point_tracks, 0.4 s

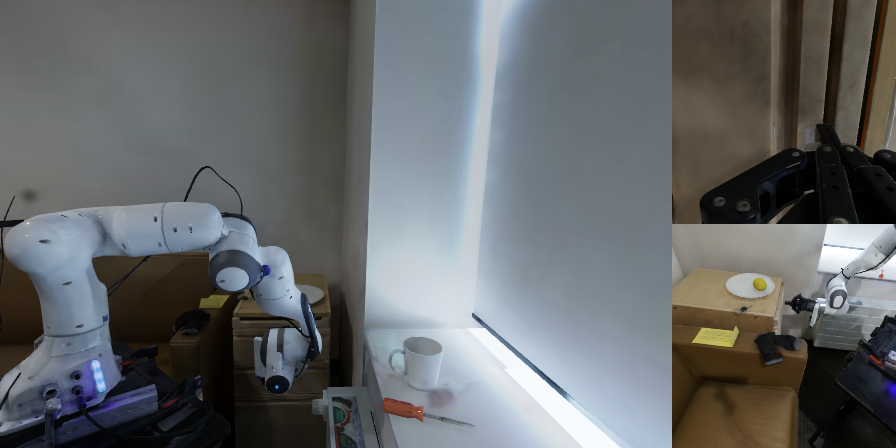R -188 428 1301, -7 -12 99, 2 -99 -12, 1. Camera 732, 2 -99 -13
0: (285.3, 348.1, 1.183)
1: (287.9, 335.6, 1.303)
2: (287.9, 330.6, 1.300)

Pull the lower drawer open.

0: (285.2, 349.9, 1.185)
1: (287.9, 336.9, 1.305)
2: (287.9, 332.0, 1.302)
